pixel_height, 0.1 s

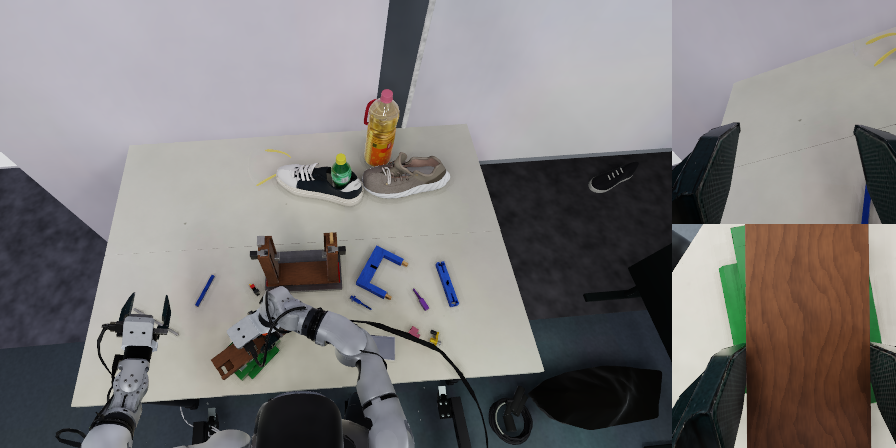R -187 970 199, -40 87 -30, -62 -1 79, 56. L -385 798 247, -7 11 99, 94 35 3, 59. Camera 1035, 0 88 47, 100 -1 0

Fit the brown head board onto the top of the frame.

R255340070499499502459 L150299238500500500501
